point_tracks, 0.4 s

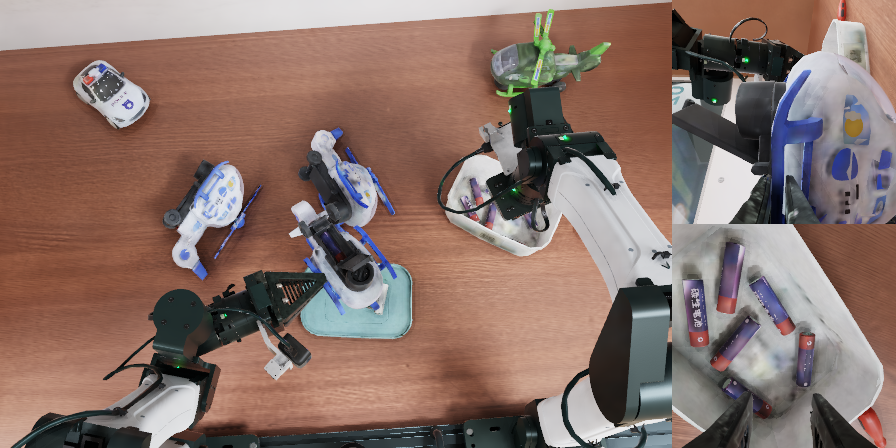R 282 -45 859, 15 11 98, 90 -43 -9, 28. L -26 79 745, 91 -37 18, -4 36 93, 5. Camera 900, 0 -32 -95
0: (533.8, 180.7, 0.741)
1: (504.4, 201.9, 0.861)
2: (533.0, 188.5, 0.856)
10: (232.3, 318.4, 0.723)
11: (316.8, 285.3, 0.757)
12: (316.9, 280.3, 0.733)

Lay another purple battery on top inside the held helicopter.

0: (540.9, 190.4, 0.776)
1: (514.8, 213.1, 0.895)
2: (542.9, 199.6, 0.890)
10: (232.3, 318.4, 0.723)
11: (316.8, 284.8, 0.755)
12: (316.9, 280.8, 0.736)
